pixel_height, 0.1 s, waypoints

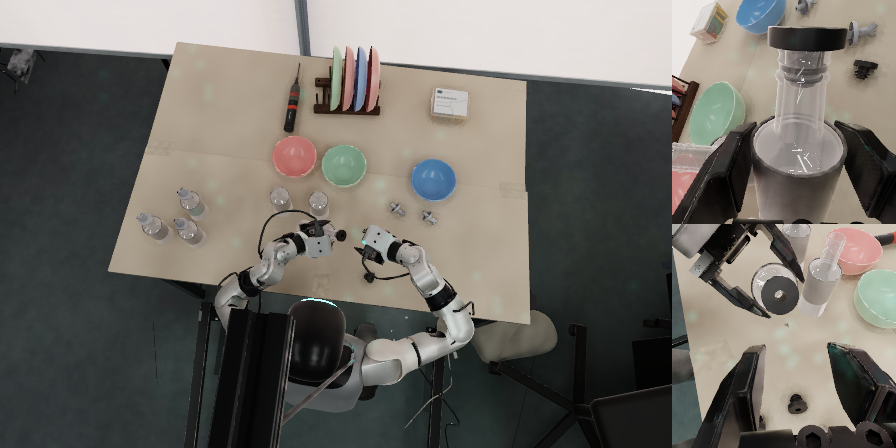R 67 1191 319, -70 58 41, 47 -4 88, 42. L -17 1239 354, 71 55 43, 14 49 -86, 53. Camera 1367, 0 96 29, 100 0 0

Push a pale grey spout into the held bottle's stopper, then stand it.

R369243157504517508501 L329232126515487498489
